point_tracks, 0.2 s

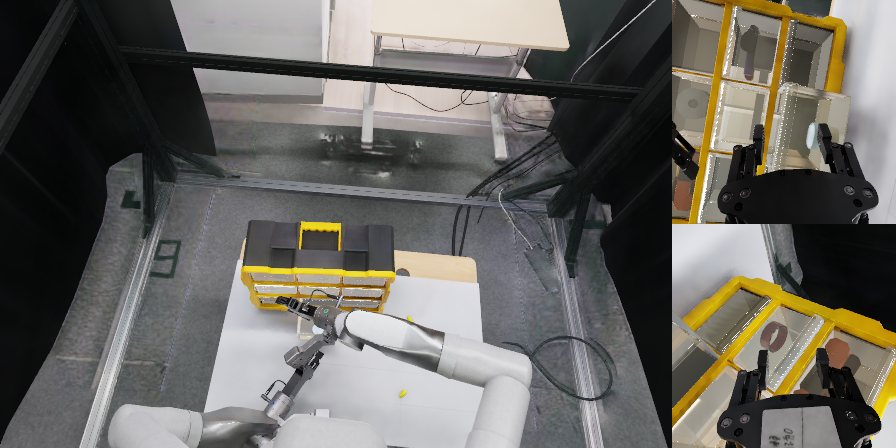R -128 214 1156, -69 -6 72, -58 -54 -61, 43. L -55 361 1225, 56 -72 40, 17 57 80, 49. Camera 1346, 2 -49 -87
0: (317.6, 314.9, 1.070)
1: (295.0, 310.4, 1.176)
2: (279.4, 300.1, 1.137)
10: (290.3, 391.5, 1.177)
11: (318.7, 357.8, 1.253)
12: (313.7, 349.4, 1.197)

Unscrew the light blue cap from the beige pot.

0: (319.7, 312.4, 1.074)
1: (302.1, 311.3, 1.186)
2: (284.1, 301.9, 1.152)
10: (288.4, 391.1, 1.176)
11: (318.2, 357.9, 1.249)
12: (311.1, 348.5, 1.196)
